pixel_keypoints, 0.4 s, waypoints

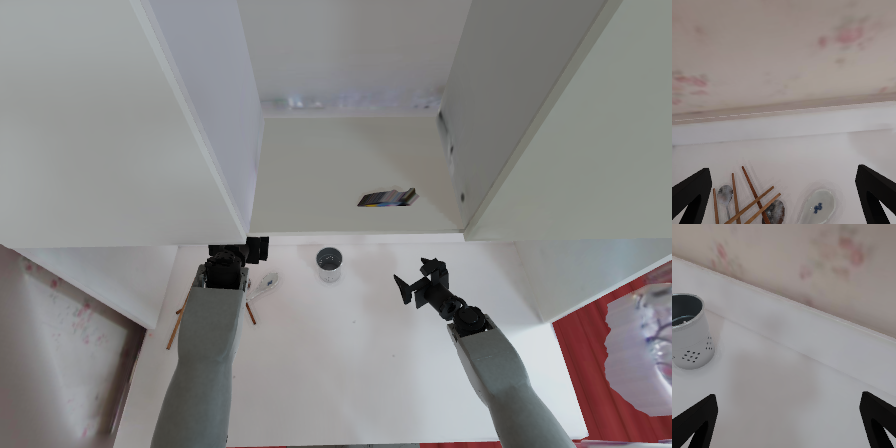R 201 125 898, -46 -49 74, 86 -46 23, 89. L -232 29 836, -8 -32 94, 99 10 11, 89. Base. Camera 989, 0 -54 -84

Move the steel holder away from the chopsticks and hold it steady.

R562627626515618567537573591 L398546500 B500500500
